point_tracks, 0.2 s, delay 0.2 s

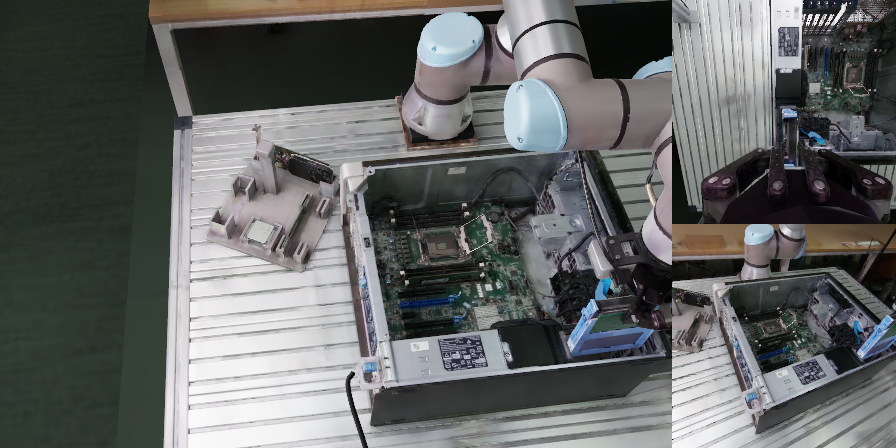R 391 111 857, 7 55 84, -11 -83 55, 25. Camera 1055, 0 -55 -83
0: (660.4, 262.9, 0.757)
1: (634.6, 322.6, 0.845)
2: (622.4, 292.4, 0.870)

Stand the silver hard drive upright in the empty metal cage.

0: (655.8, 284.7, 0.807)
1: (624.9, 336.0, 0.898)
2: (616.1, 313.9, 0.916)
